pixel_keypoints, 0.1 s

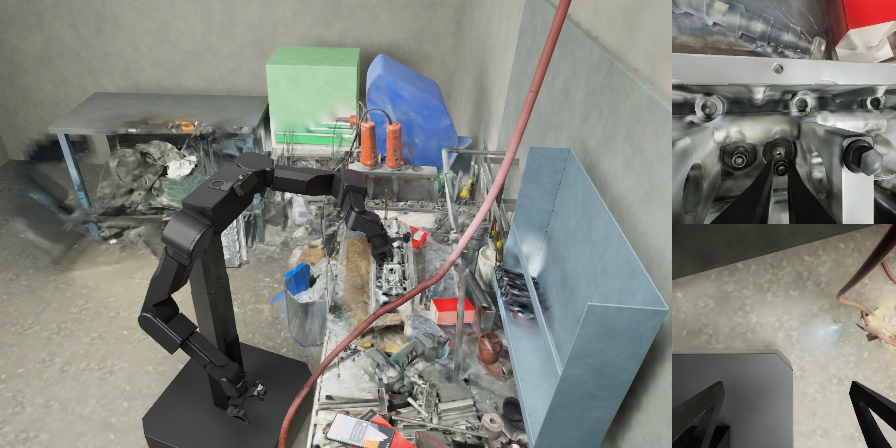R -288 652 1776, 41 83 37, -37 52 -77, 99. L 182 147 1715, 38 86 33, -9 39 -92, 11. Base. Camera 1214, 0 -83 -56

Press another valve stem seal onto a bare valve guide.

R402740500 L541519500553567503553562498
